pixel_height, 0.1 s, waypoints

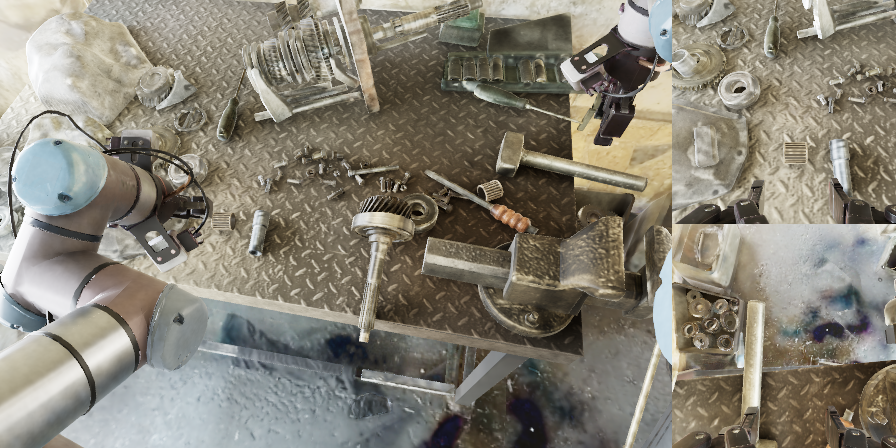R 388 595 533, 4 100 -5, -31 -4 -95, 56. L -288 622 418, 4 90 44, 100 0 -8, 54. Camera 781, -6 85 53, 100 7 0

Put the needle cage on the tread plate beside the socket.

done
